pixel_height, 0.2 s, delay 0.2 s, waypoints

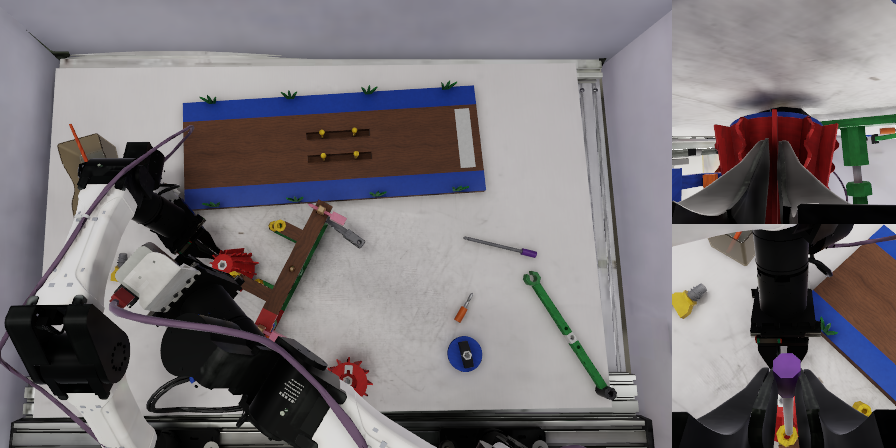R -198 574 20, -66 42 62, 66 -7 75, 12. L -222 805 54, 42 86 -30, 66 -6 75, 3. Camera 841, 1 99 13, 100 -1 0

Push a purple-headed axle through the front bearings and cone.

R186265266500500501488 L215252037502500501497
